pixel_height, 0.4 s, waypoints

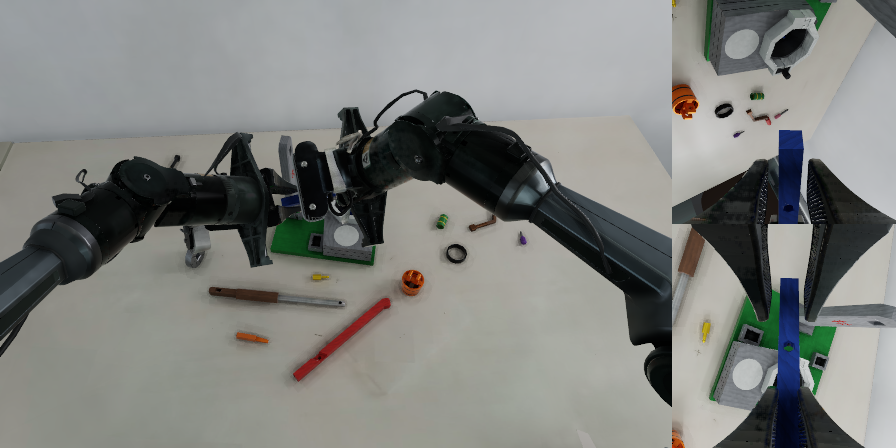R 1 464 372, -38 84 40, -18 -49 86, 12. L -63 484 369, 60 64 48, -16 -49 86, 23. Camera 714, 0 83 56, 100 0 0

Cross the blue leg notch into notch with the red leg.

R337189250500500500488 L291200228499500500501
